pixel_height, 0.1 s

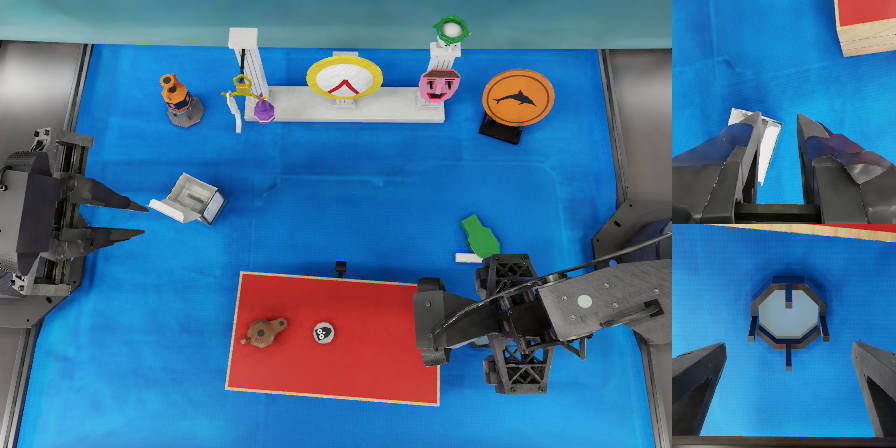R 197 619 45, 1 100 0, -2 0 100, 69. L -217 479 146, 66 75 10, -14 25 -96, 18. Camera 687, -1 96 28, 100 1 0

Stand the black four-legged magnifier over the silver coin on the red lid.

R491327048501500499501 L135220207500500500501
